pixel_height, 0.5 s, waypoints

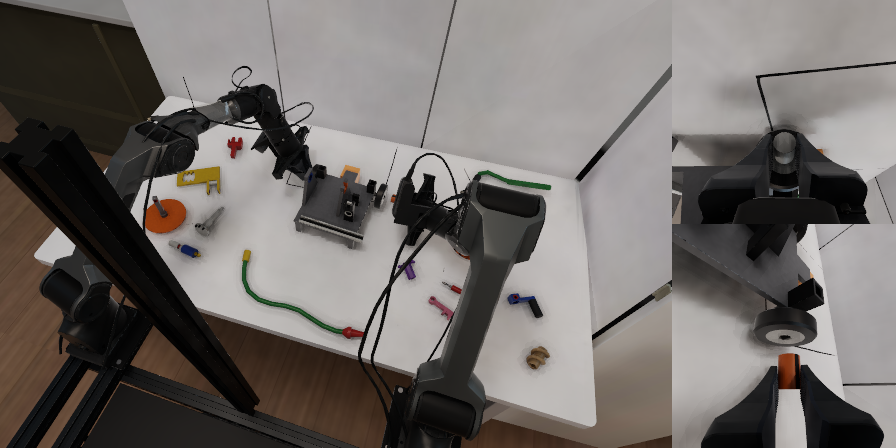R 152 760 600, -44 48 75, 23 -75 62, 20. L -76 762 690, 43 89 -14, 36 -3 93, 20. Camera 799, 0 82 57, 100 0 0

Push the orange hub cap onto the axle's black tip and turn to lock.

R392198039500498499495 L308173040500500499495
